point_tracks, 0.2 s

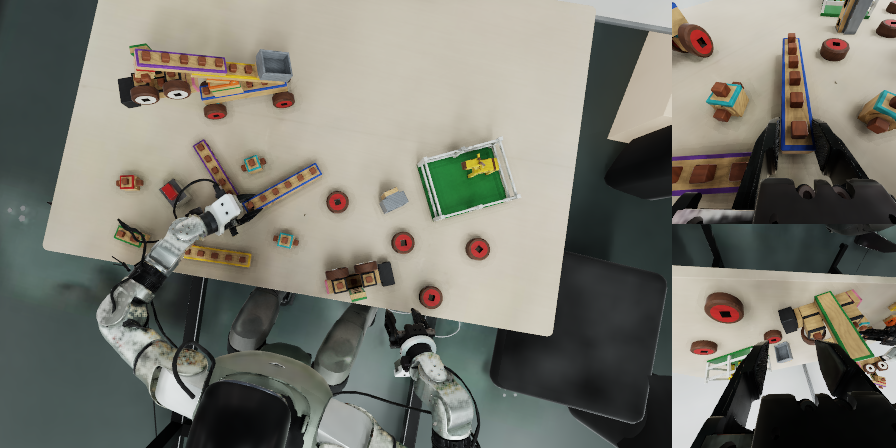R 135 181 821, -17 -48 86, -98 -3 -20, 51. L -183 -46 912, 74 -39 54, 49 87 -5, 31. Camera 935, 0 -7 -100
0: (422.3, 357.5, 0.718)
1: (418.0, 312.2, 0.829)
2: (385.3, 312.8, 0.814)
10: (206.9, 224.6, 0.847)
11: (260.8, 213.7, 0.910)
12: (249.9, 194.1, 0.913)

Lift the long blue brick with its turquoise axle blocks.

0: (437.4, 352.5, 0.700)
1: (425.6, 305.7, 0.811)
2: (392.9, 308.3, 0.790)
10: (204.5, 227.6, 0.811)
11: (255.9, 206.6, 0.875)
12: (250.9, 199.0, 0.876)
